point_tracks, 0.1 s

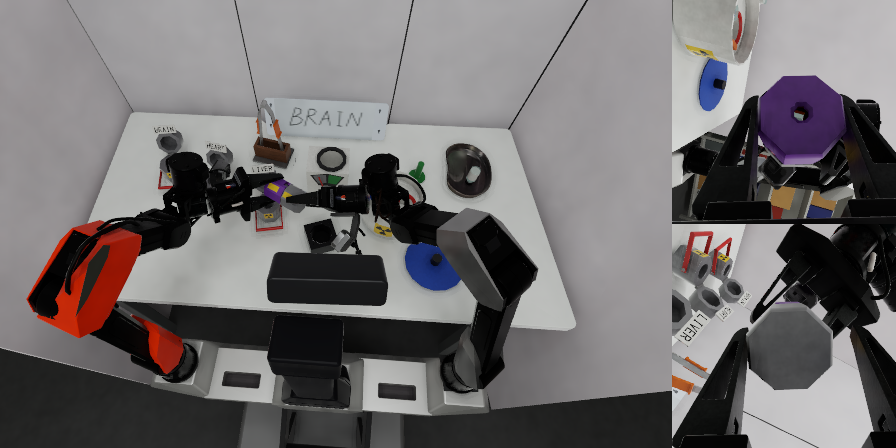R -73 -50 773, -97 2 24, -24 -4 -97, 62. L -128 -74 794, 87 -26 42, 15 -67 -72, 48. Camera 899, 2 -47 -88
0: (358.0, 197.3, 0.744)
1: (306.9, 201.5, 0.813)
2: (293.6, 197.5, 0.734)
10: (218.6, 202.6, 0.744)
11: (275.8, 176.7, 0.770)
12: (274.9, 200.5, 0.819)

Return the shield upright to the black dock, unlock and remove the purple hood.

0: (359.0, 197.3, 0.745)
1: (308.2, 201.8, 0.814)
2: (294.7, 197.6, 0.735)
10: (218.4, 202.7, 0.743)
11: (275.3, 184.3, 0.784)
12: (275.1, 192.6, 0.801)
